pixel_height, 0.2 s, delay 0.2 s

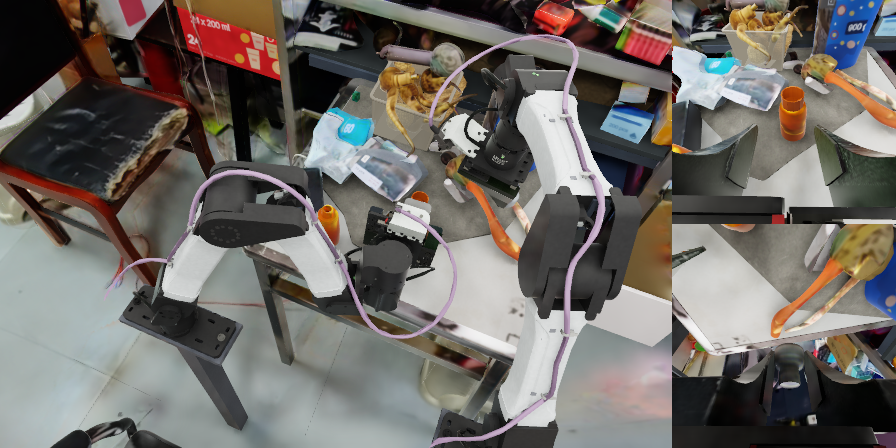R 292 697 567, -3 98 18, 50 -14 86, 37. L 130 763 551, 33 2 94, 94 6 -33, 73. Camera 854, 0 81 58, 100 0 0

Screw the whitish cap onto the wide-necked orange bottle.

R503192156500500500464 L415214077500503494499
